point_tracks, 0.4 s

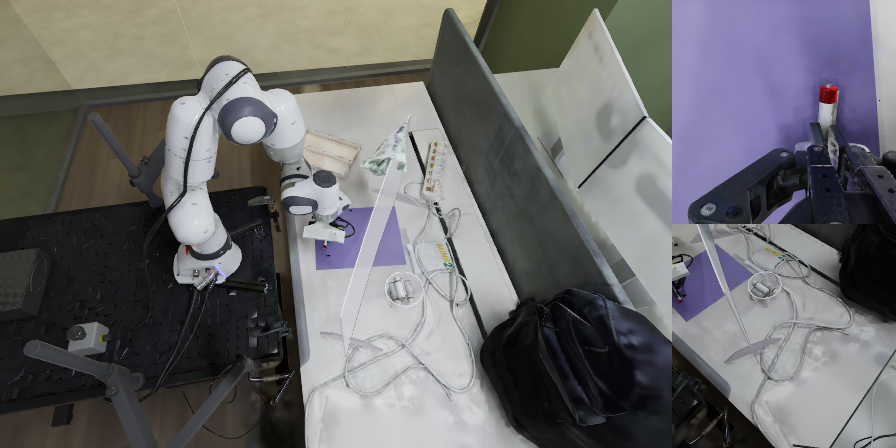R -35 52 1337, 0 54 84, -99 -13 8, 10. Camera 1185, 0 -53 -85
0: (325.9, 220.5, 1.236)
1: (330.4, 238.6, 1.336)
2: (322.6, 237.5, 1.338)

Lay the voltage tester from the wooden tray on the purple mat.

0: (328.6, 219.4, 1.239)
1: (331.8, 237.0, 1.340)
2: (326.3, 236.4, 1.342)
